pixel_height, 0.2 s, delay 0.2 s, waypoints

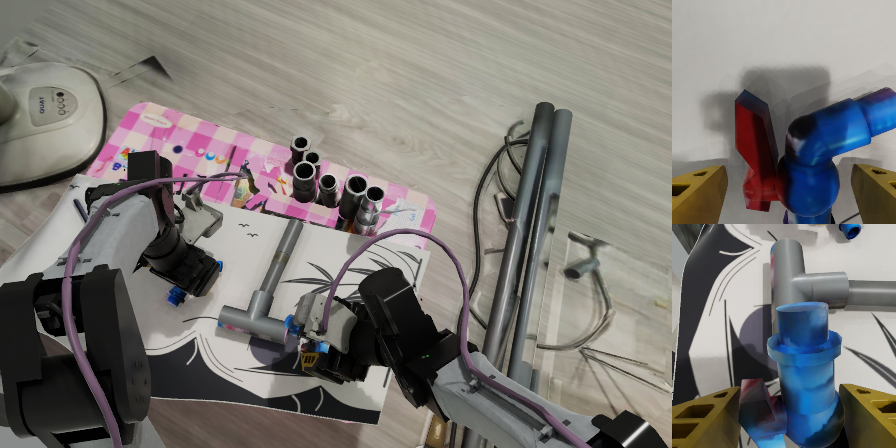R -20 764 173, -73 65 21, 28 1 96, 52. L -235 801 287, -1 100 1, 88 1 -47, 68. Camera 828, 1 91 42, 100 -1 0

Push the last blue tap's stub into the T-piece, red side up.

R315338063499500500459 L182275021496500500501
